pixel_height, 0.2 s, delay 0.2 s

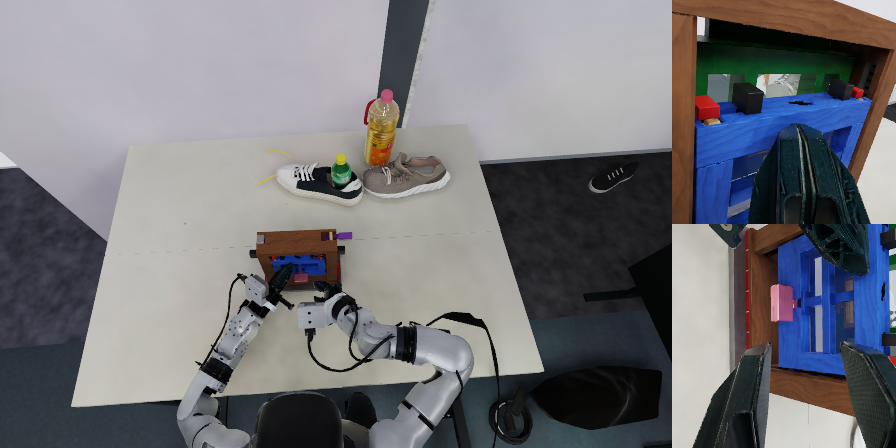R -39 863 286, -53 61 58, -4 -71 71, 34. L -106 872 348, 58 -15 80, 79 -16 -60, 0. Camera 1035, 0 88 47, 100 -1 0

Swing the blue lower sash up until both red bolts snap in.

R317291172500500500501 L289267162499499499500
